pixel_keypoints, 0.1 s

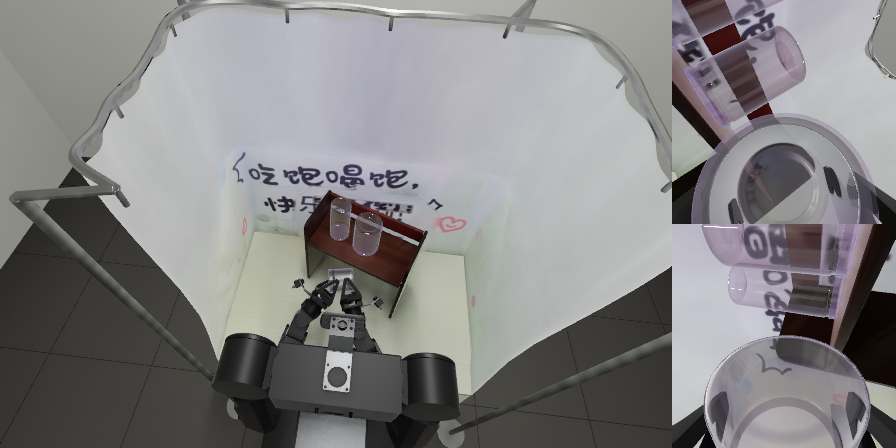R 36 199 1276, -21 -93 31, -2 32 95, 72. L -2 195 1276, 66 -75 4, 3 -2 -100, 80. Camera 1461, 2 -57 -82

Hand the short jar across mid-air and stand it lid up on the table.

R518639500510584503510590496 L475625500500588505499583495
